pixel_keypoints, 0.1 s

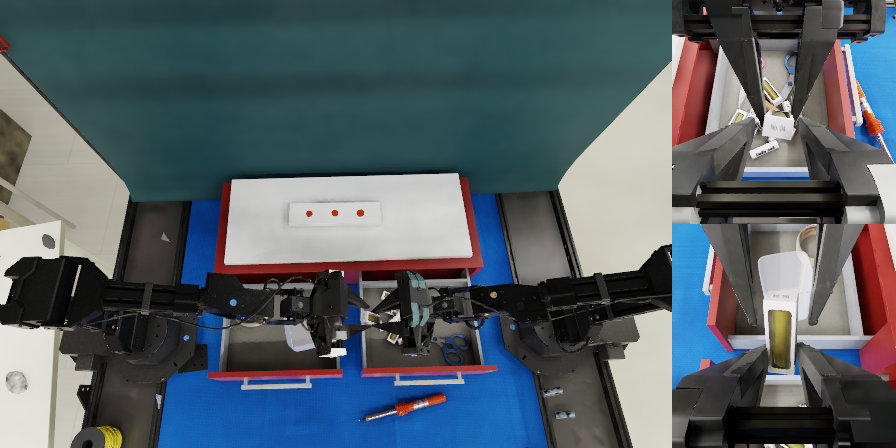R 79 187 796, -82 25 52, -2 -91 41, 19. L 56 178 775, 85 19 49, 2 91 -41, 32. Camera 1012, 0 -41 -91

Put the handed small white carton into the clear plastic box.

R596628500540649504539631497 L474629498529656499528621496
